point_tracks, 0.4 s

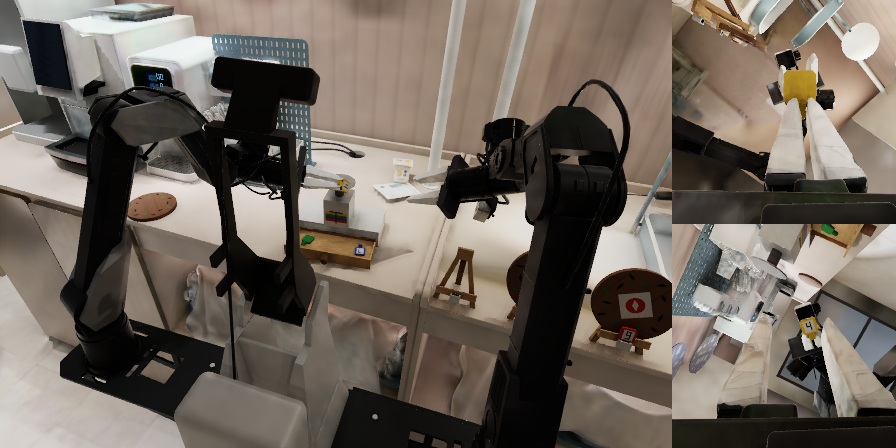R 159 -68 815, -68 4 73, -37 84 -39, 38. L -3 -83 830, 98 17 8, 16 -98 14, 9. Camera 652, 0 -81 -59
0: (471.2, 182.8, 0.726)
1: (420.0, 178.1, 0.826)
2: (411.4, 201.6, 0.803)
10: (275.9, 172.0, 0.821)
11: (335.8, 175.9, 0.832)
12: (333.4, 189.8, 0.828)

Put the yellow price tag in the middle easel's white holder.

0: (430.7, 176.8, 0.797)
1: (374.1, 158.8, 0.846)
2: (368.3, 186.6, 0.828)
10: (283.1, 159.1, 0.865)
11: (339.3, 160.5, 0.844)
12: (337.0, 170.8, 0.837)
